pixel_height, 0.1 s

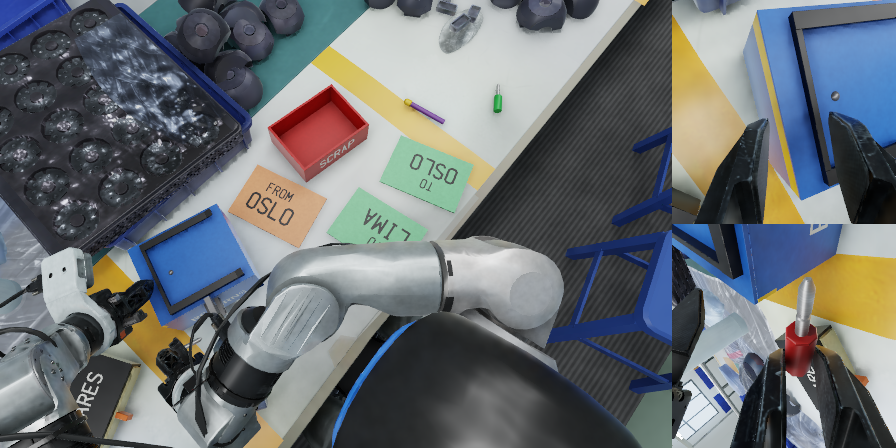R -223 593 3, -64 67 38, 36 70 -62, 13. L -267 575 89, 12 82 56, 91 -32 28, 30. Camera 690, 0 95 31, 100 0 0

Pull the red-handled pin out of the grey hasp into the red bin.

R170364107500500499487 L134288128502500500501
